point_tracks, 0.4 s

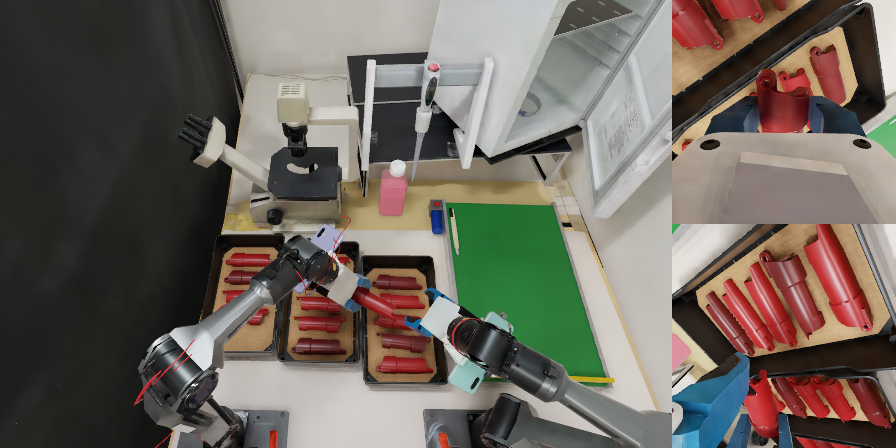R 185 183 889, -12 7 99, -54 83 -12, 53. L 57 166 939, 35 30 89, 45 -88 13, 36. Camera 1007, -2 -56 -83
0: (440.4, 316.1, 0.770)
1: (428.7, 293.1, 0.893)
2: (411.4, 321.8, 0.885)
10: (343.3, 286.9, 0.832)
11: (365.9, 284.6, 0.942)
12: (355.2, 306.5, 0.935)

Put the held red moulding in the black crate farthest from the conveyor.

0: (444.7, 310.6, 0.773)
1: (436.0, 289.5, 0.898)
2: (411.5, 317.0, 0.887)
10: (312.7, 294.2, 0.822)
11: (338.0, 292.7, 0.932)
12: (327.8, 312.2, 0.925)
